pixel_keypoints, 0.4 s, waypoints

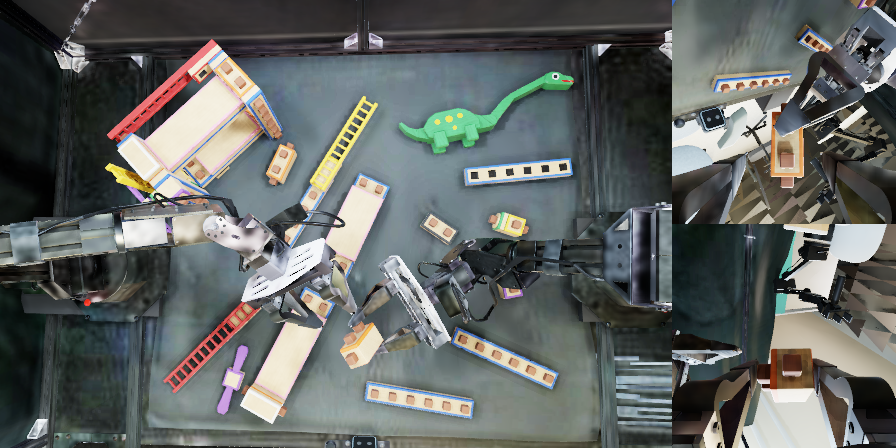R 43 166 674, -82 52 -22, 53 85 2, 42. L -5 128 645, 67 58 46, 74 -43 -53, 54. Camera 862, -6 -10 -99

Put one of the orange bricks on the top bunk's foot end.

R591599500525658501533675499 L434568492517623487477649493
